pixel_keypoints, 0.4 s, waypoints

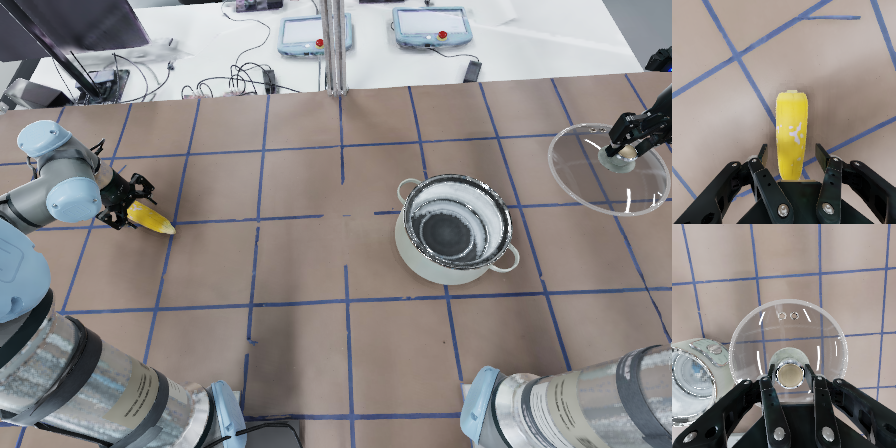R 585 -148 635, 4 42 91, 100 1 -5, 46. L -524 -26 857, 5 43 90, 45 -82 36, 76. Camera 785, -5 -42 -91

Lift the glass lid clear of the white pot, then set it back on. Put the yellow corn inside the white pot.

R843324499781391497794391500 L287460531326474525305512529
